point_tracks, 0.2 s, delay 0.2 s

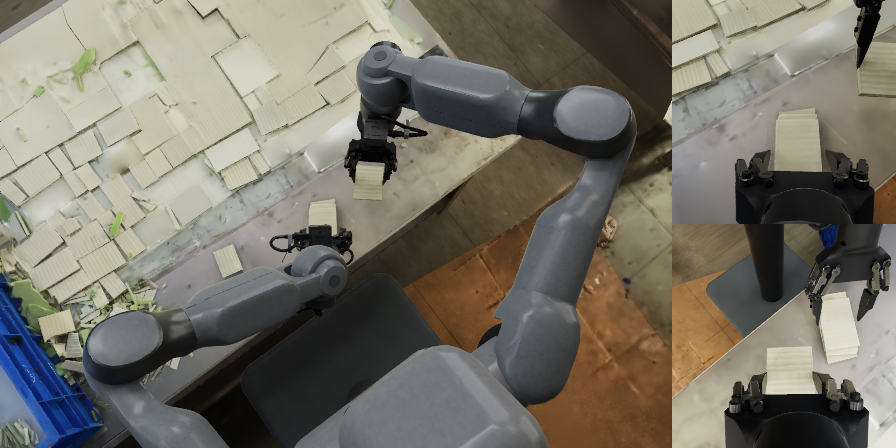R 69 -91 1352, -3 52 85, -100 -7 1, 60. L -28 13 1398, -1 -29 96, 100 -3 0, 74. Camera 1400, 0 -19 -98
0: (373.2, 144.3, 1.250)
1: (387.9, 181.7, 1.352)
2: (349.8, 179.2, 1.353)
10: (322.8, 248.0, 1.283)
11: (344.9, 229.5, 1.398)
12: (301.4, 230.8, 1.398)

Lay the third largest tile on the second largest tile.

0: (366.7, 148.0, 1.251)
1: (380.0, 184.8, 1.352)
2: (347.0, 183.2, 1.353)
10: (318.9, 248.1, 1.270)
11: (341.6, 229.4, 1.385)
12: (297.6, 231.2, 1.385)
